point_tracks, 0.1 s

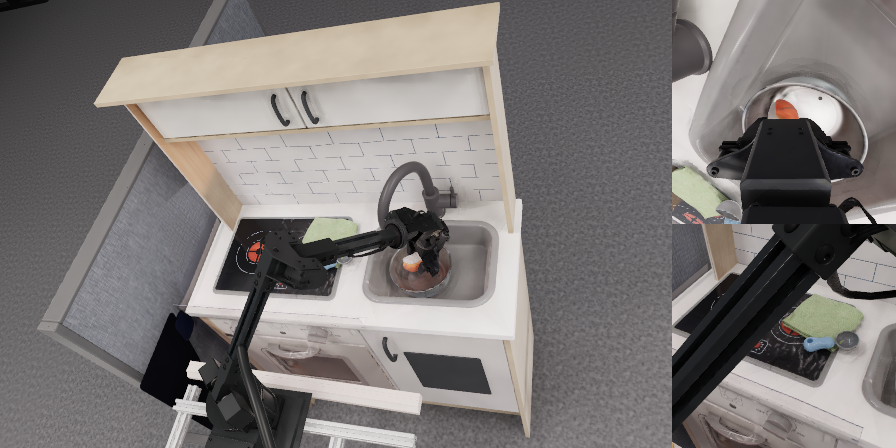R 161 68 1084, 0 43 90, 44 81 -39, 31. Camera 896, -32 -56 -76
0: (428.1, 233.4, 0.976)
1: (412.4, 248.4, 1.094)
2: (425.8, 270.5, 1.074)

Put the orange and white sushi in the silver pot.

0: (427.2, 235.3, 0.984)
1: (415.5, 256.5, 1.096)
2: (420.7, 265.0, 1.089)
